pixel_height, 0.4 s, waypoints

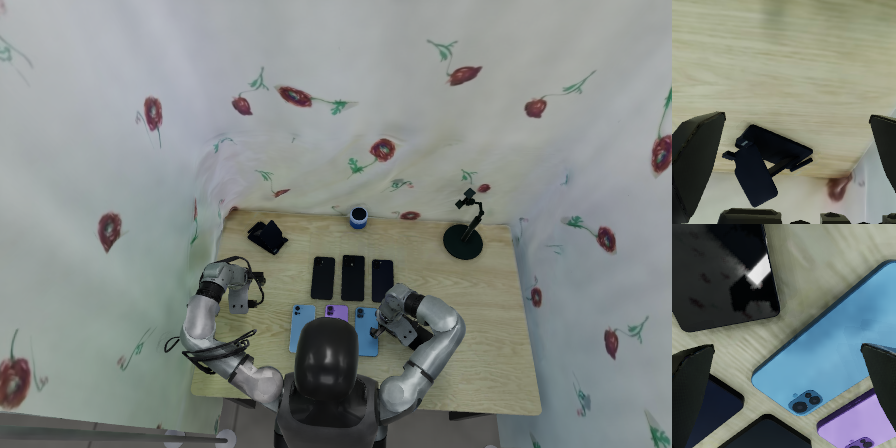R 157 1154 305, 2 100 -1, -75 1 -66, 81. L -241 1092 412, 0 96 27, -100 0 0, 81. Camera 1206, 1 87 48, 100 -1 0

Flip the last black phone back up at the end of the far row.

R405325043500475500501 L247282114500500500501
